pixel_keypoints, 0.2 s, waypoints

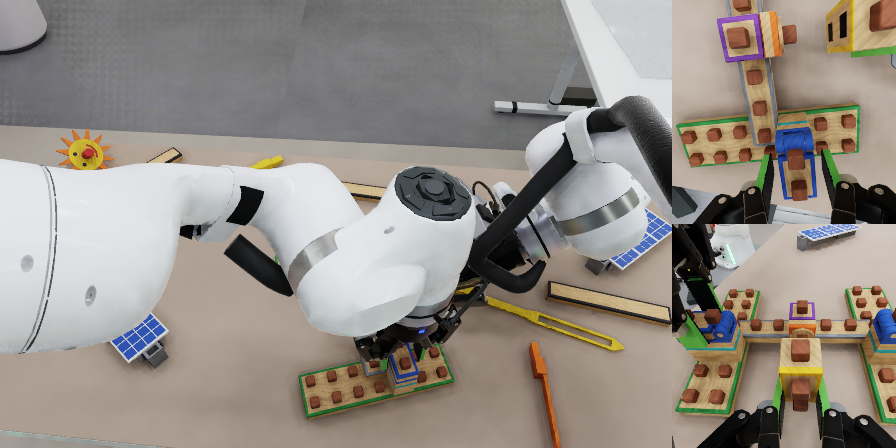R 133 104 802, -84 48 26, -23 -75 62, 31. L 91 183 704, 2 62 79, 97 -20 13, 49. Camera 738, 0 -64 -77

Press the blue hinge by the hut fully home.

R641549499574608512570592487 L573620470591676475540694474
